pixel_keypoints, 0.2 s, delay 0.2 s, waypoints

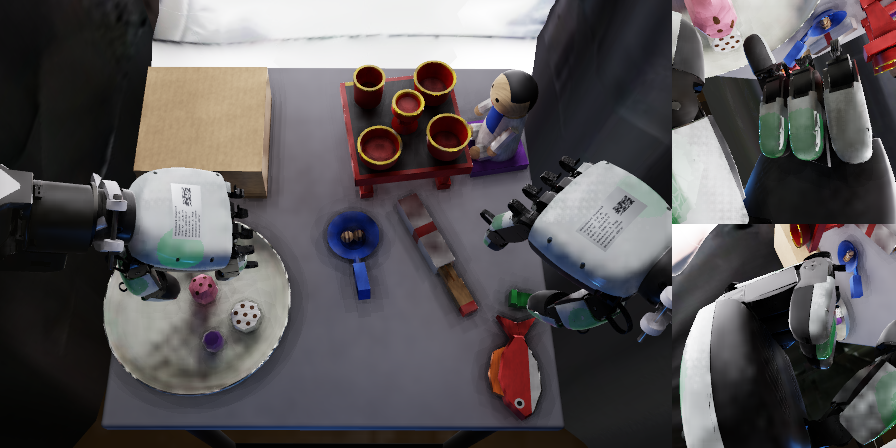R 170 42 611, -70 47 55, 55 83 -1, 50, tips 36 108 76, 38 32 83, 11 74 12, 24 73 -4, 37 72 -19. L -143 59 686, 17 83 52, 95 -28 13, 37, tips 50 -105 61, 49 -43 64, 29 -76 1, 46 -71 -7, 57 -73 -27. Camera 702, 0 -41 -91

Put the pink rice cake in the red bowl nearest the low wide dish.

R806476500660518500705619500t500499500i500501500 L330442513395576512336602511t500501500i500499500
